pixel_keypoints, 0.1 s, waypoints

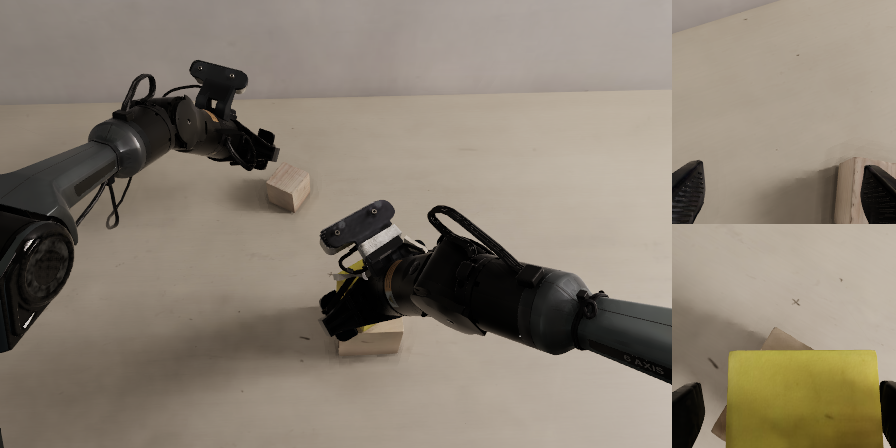R 36 79 633, -28 14 95, 83 -46 31, 95. L -142 -124 789, 23 -5 97, 93 30 -20, 85. Camera 684, 0 -56 -83

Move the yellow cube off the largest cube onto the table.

R572594506493635506572563505 L372358491443385490379357493
